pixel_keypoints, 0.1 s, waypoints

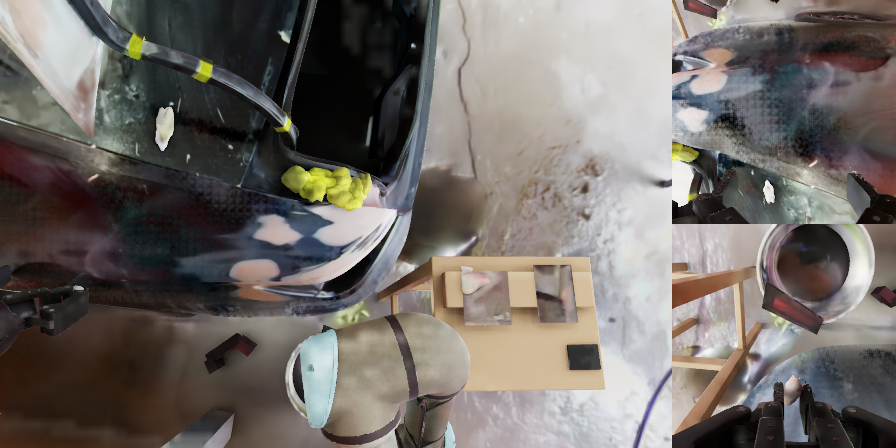R 38 332 1231, 3 -10 99, -100 4 3, 15. L -351 64 603, 1 -28 96, -99 -13 -3, 87. Camera 2003, 6 -23 -97

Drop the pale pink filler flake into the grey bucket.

R509753557510735553503739551
